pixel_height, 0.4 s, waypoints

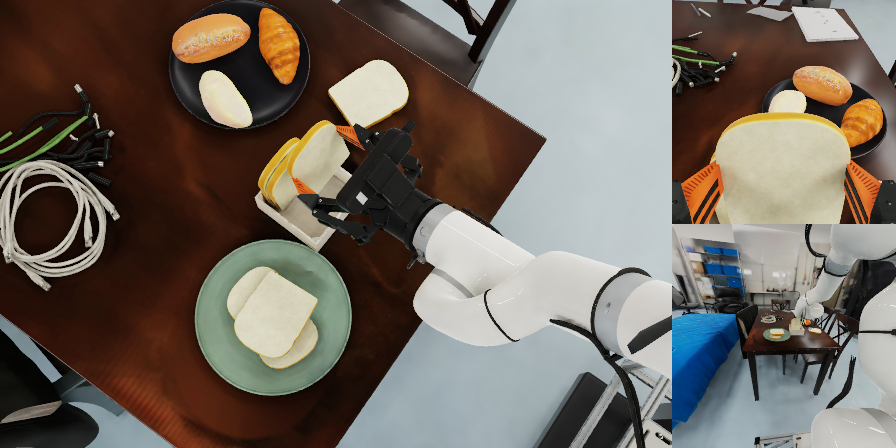R -37 1262 431, -71 38 60, 62 -9 78, 97. Camera 1429, 0 97 25, 100 0 0

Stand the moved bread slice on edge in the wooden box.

R305165158504499514498
